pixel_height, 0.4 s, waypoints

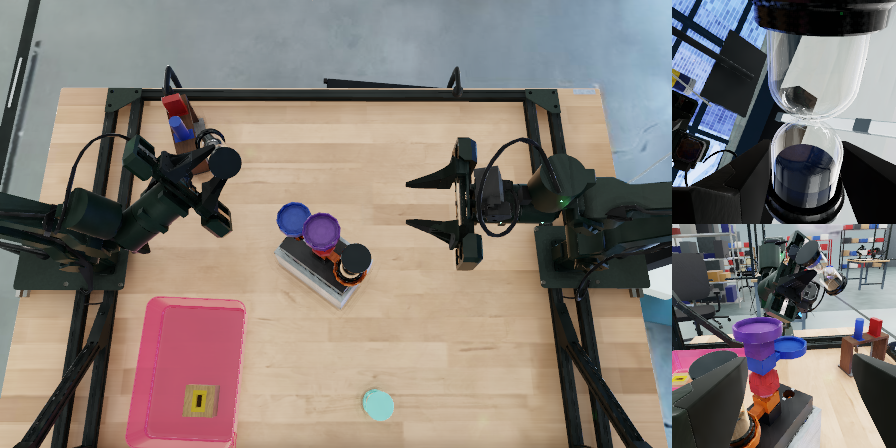R 110 650 242, -100 7 4, 4 0 100, 54. L -172 619 297, 79 -37 48, -56 -75 35, 35. Camera 932, -1 95 31, 100 1 0

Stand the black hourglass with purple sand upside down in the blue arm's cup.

R414203281500500500501 L247174310455527479465
